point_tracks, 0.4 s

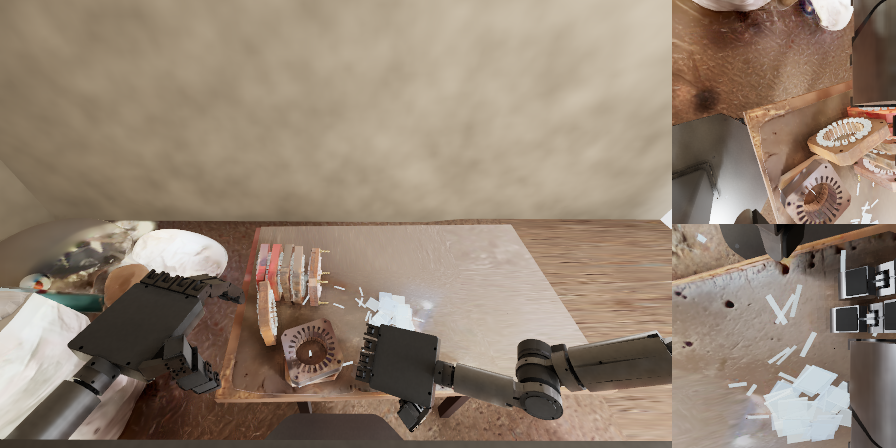R 138 365 678, 32 52 79, 45 65 -61, 52, tips -107 -44 148, -127 -95 141, -106 -116 150, -51 -80 42, -34 -101 42. L -234 227 525, 11 77 63, -41 -54 73, 131, tips -106 20 158, -179 163 137, -155 185 137, -47 84 40, -29 104 40. Base. Camera 758, 1 -72 -70
0: (385.8, 374.8, 0.583)
1: (386.5, 365.8, 0.700)
2: (404.2, 396.0, 0.656)
3: (-0.107, -0.044, 0.148)
4: (-0.127, -0.095, 0.141)
5: (-0.106, -0.116, 0.150)
6: (-0.051, -0.080, 0.042)
7: (-0.034, -0.101, 0.042)
10: (176.2, 311.1, 0.449)
11: (203.6, 317.0, 0.580)
12: (210.3, 390.1, 0.469)
13: (-0.106, 0.020, 0.158)
14: (-0.179, 0.163, 0.137)
15: (-0.155, 0.185, 0.137)
16: (-0.047, 0.084, 0.040)
17: (-0.029, 0.104, 0.040)
base: (0.000, 0.000, 0.000)

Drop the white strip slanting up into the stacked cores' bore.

0: (386.4, 376.0, 0.581)
1: (387.1, 367.6, 0.698)
2: (404.4, 397.5, 0.654)
3: (-0.108, -0.044, 0.148)
4: (-0.126, -0.095, 0.142)
5: (-0.106, -0.117, 0.150)
6: (-0.052, -0.080, 0.042)
7: (-0.034, -0.101, 0.043)
10: (176.4, 311.0, 0.449)
11: (203.7, 317.1, 0.580)
12: (210.5, 389.4, 0.470)
16: (-0.047, 0.084, 0.039)
